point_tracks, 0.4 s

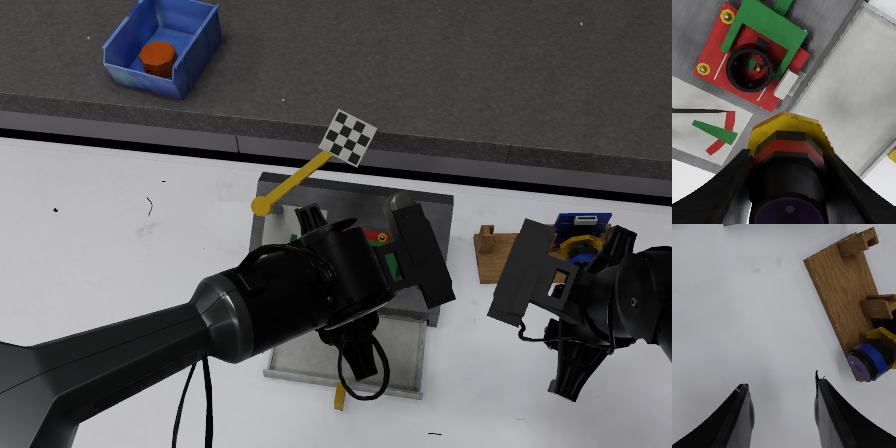R 222 89 712, -4 17 99, 40 -90 17, 31. L 2 69 718, 1 14 99, 33 93 -14, 34. Camera 758, 0 -58 -81
0: (614.8, 308.5, 0.594)
1: (554.6, 339.3, 0.708)
2: (572.9, 291.0, 0.716)
10: (337.5, 287.2, 0.599)
11: (347.7, 320.5, 0.714)
12: (329.3, 268.6, 0.722)

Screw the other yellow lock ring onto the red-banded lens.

0: (622.7, 305.5, 0.620)
1: (584.4, 317.8, 0.739)
2: (591.3, 269.1, 0.739)
10: (339.0, 268.6, 0.589)
11: (359.6, 269.5, 0.708)
12: (340.8, 260.9, 0.710)
